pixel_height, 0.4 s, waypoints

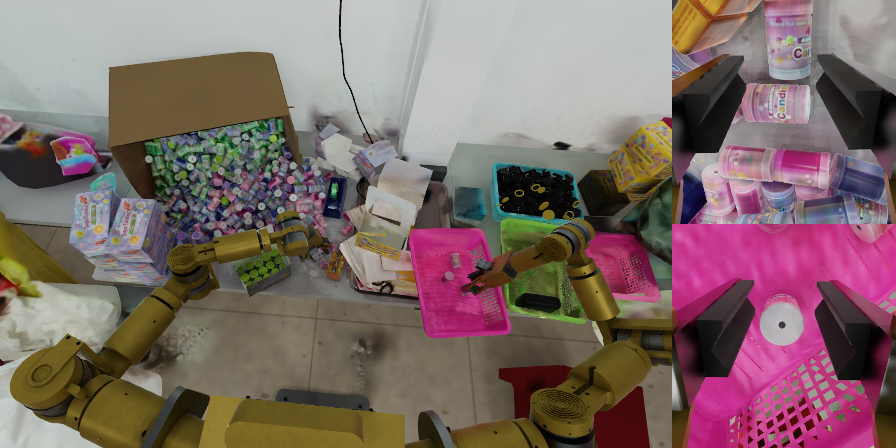R 438 1105 417, -18 97 14, 61 0 79, 36. L -39 1193 552, 19 97 18, -86 25 -45, 42. Camera 1243, 1 87 49, 100 -2 0

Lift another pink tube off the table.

R462275192504501504512 L320258026499498501497
